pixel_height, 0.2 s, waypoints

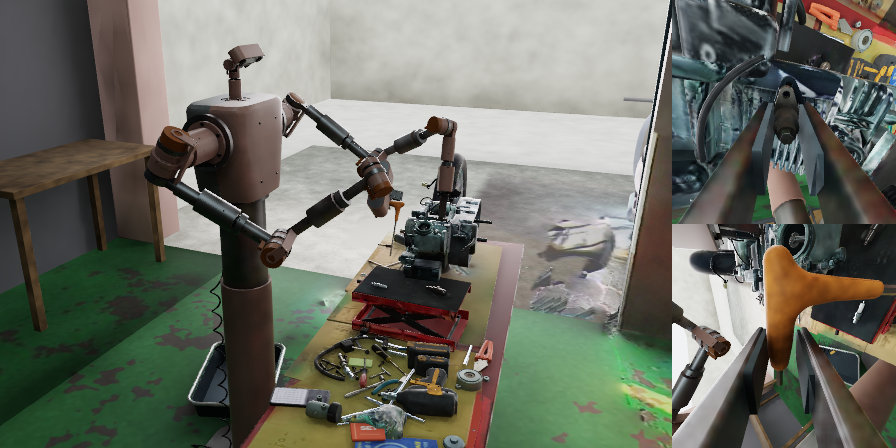R 155 566 1736, 23 60 76, -18 80 -58, 18. L 360 664 1927, -8 96 -27, -12 -28 -95, 16. Camera 1049, 0 34 94, 100 0 0

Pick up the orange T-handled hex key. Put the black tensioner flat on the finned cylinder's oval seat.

R387203483499499500487 L444214383501501500494
